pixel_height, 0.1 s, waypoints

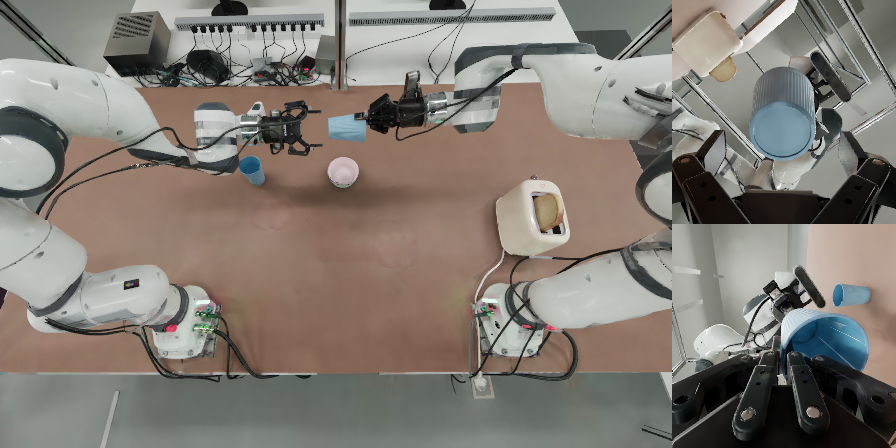R 59 586 534, -99 13 -2, 13 99 0, 3. L -46 622 533, 100 0 2, -1 -61 79, 84. Camera 932, -1 94 35, 100 1 0

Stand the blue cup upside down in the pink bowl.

R360118348500500499497 L322128312500500501501
